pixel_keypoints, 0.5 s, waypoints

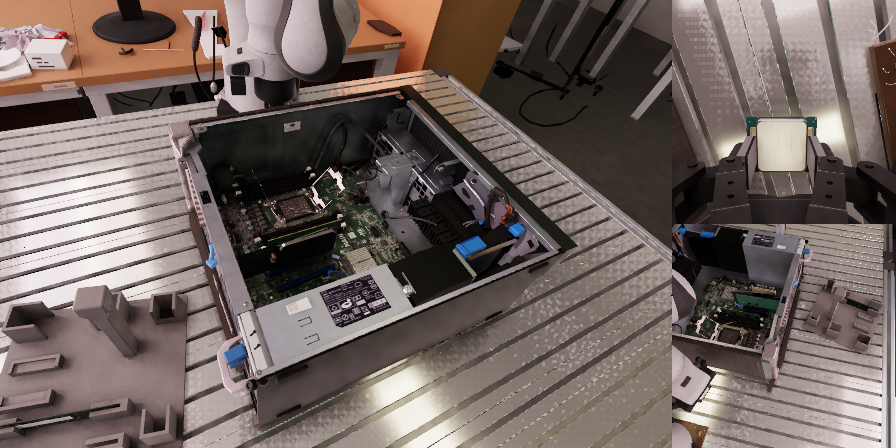R -128 -175 780, -12 65 75, -20 -75 63, 36. Camera 525, 12 -65 -75

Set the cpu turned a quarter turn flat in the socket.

R320298358334397379338377371
